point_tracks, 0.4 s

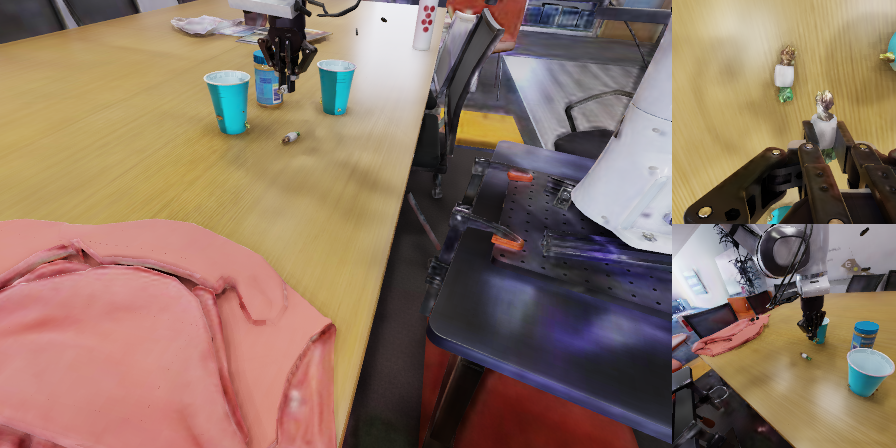R -105 -297 828, -7 81 58, -87 -34 36, 18. Camera 378, 5 -80 -60
0: (286.8, 22.5, 0.758)
1: (294.4, 86.9, 0.821)
2: (279.5, 83.1, 0.835)

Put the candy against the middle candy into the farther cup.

0: (260.9, -11.7, 0.722)
1: (268.6, 57.3, 0.790)
2: (260.9, 55.6, 0.798)
